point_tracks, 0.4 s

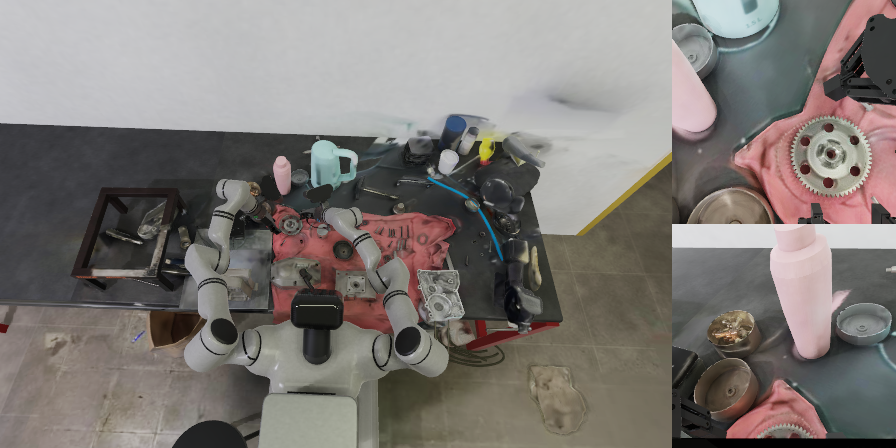R -123 -45 1392, -50 -9 86, 84 -31 45, 0. L -225 6 1357, 25 33 91, 50 77 -41, 46. Camera 1264, 2 -47 -88
0: (318.0, 214.3, 1.288)
1: (301.2, 212.9, 1.387)
2: (305.8, 211.3, 1.396)
10: (261.1, 214.4, 1.247)
11: (279.0, 232.7, 1.343)
12: (271.3, 218.9, 1.370)

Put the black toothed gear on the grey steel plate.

0: (318.0, 216.1, 1.305)
1: (301.7, 214.2, 1.405)
2: (306.3, 212.8, 1.413)
10: (261.3, 215.7, 1.266)
11: (279.1, 233.6, 1.362)
12: (271.7, 220.1, 1.389)
